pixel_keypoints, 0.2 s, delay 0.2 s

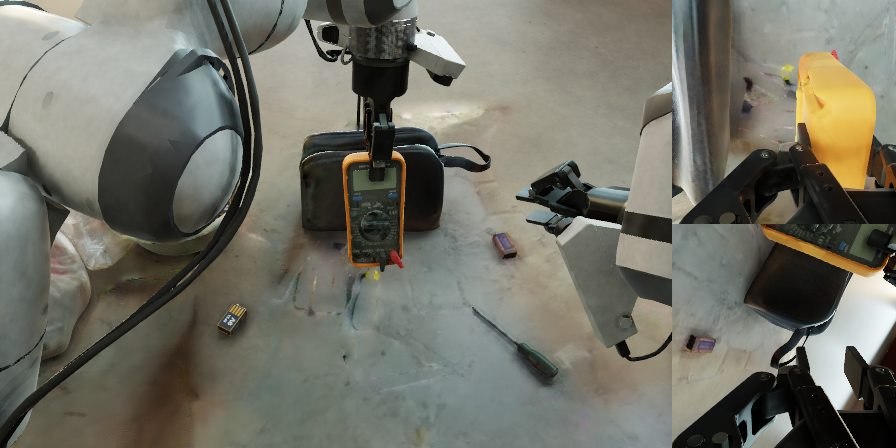R 246 -23 754, -41 -16 90, -47 -80 -37, 32. L 57 -82 874, -1 85 52, 7 52 -85, 37. Camera 829, 0 -65 -76

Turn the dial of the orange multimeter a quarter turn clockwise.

R772499495699501496684447492 L545317544537435560537425523
